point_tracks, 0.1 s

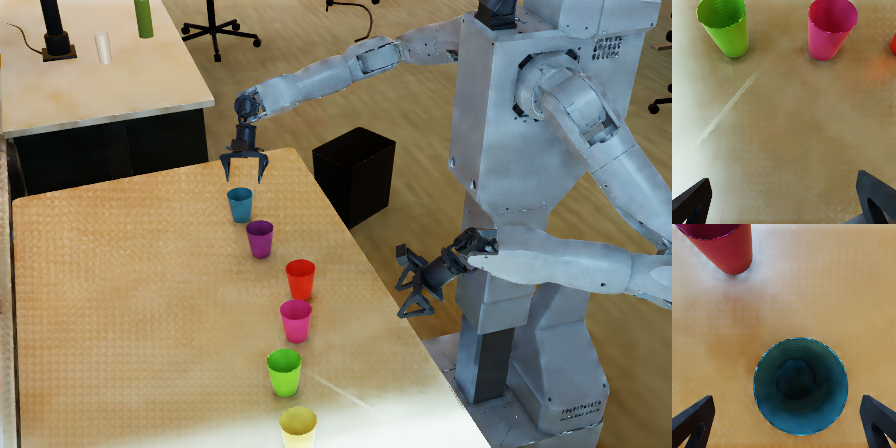R -270 -133 2274, -5 100 -2, -100 -4 8, 89. L 146 168 1724, -69 58 43, 4 -57 82, 89. Base. Head 0 55. Camera 1306, 0 -83 -56
0: (245.7, 137.8, 2.276)
1: (262.2, 179.4, 2.269)
2: (225.3, 177.9, 2.278)
10: (442.3, 270.2, 1.672)
11: (401.0, 284.4, 1.768)
12: (402.3, 316.3, 1.679)
base: (0.000, 0.000, 0.000)
head: (0.000, 0.967)

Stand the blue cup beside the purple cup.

0: (242.0, 132.4, 2.311)
1: (258.7, 173.3, 2.308)
2: (222.1, 172.0, 2.315)
10: (442.3, 270.3, 1.672)
11: (400.9, 284.5, 1.769)
12: (402.3, 316.4, 1.679)
